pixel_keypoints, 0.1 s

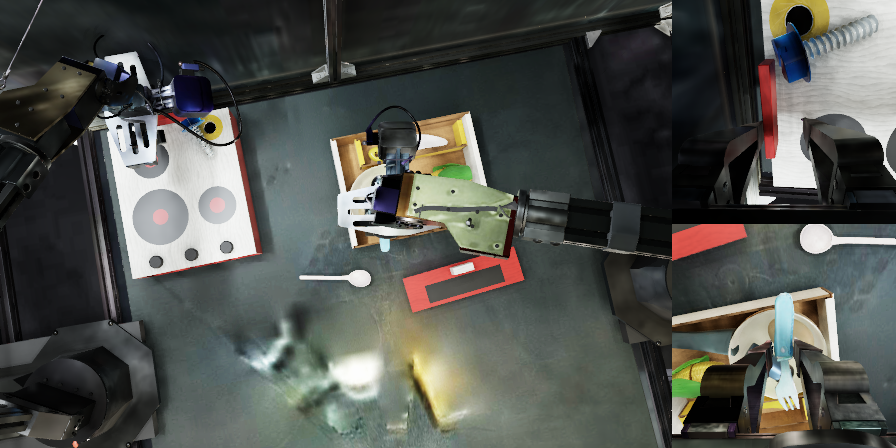R 74 -4 678, -2 8 100, -100 1 -2, 15. L -278 -149 698, -2 -1 100, 18 98 1, 28. Camera 767, 0 -7 -100

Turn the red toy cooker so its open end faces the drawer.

R562484511557501508545492510 L291330506328388502324347507
